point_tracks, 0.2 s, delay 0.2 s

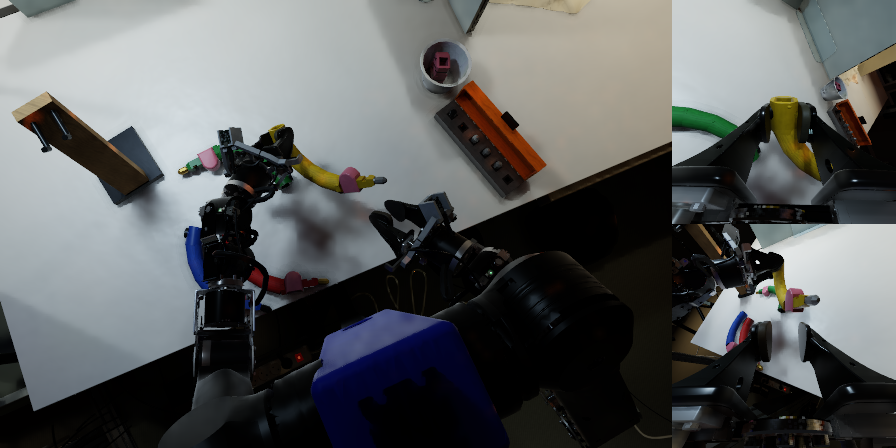R 80 -20 765, -74 -50 45, 67 -54 51, 32. L -101 -155 826, 34 -75 57, 83 -5 -56, 30. Camera 919, 0 -16 -99
0: (446.8, 250.2, 0.711)
1: (374.6, 220.5, 0.752)
2: (394.2, 203.7, 0.778)
10: (248.4, 183.8, 0.757)
11: (289.7, 134.3, 0.812)
12: (268.3, 138.7, 0.840)

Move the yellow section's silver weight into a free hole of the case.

0: (470.4, 209.3, 0.738)
1: (395.5, 187.9, 0.749)
2: (406.0, 173.1, 0.784)
10: (248.4, 183.8, 0.757)
11: (283.1, 135.7, 0.820)
12: (274.6, 137.4, 0.831)
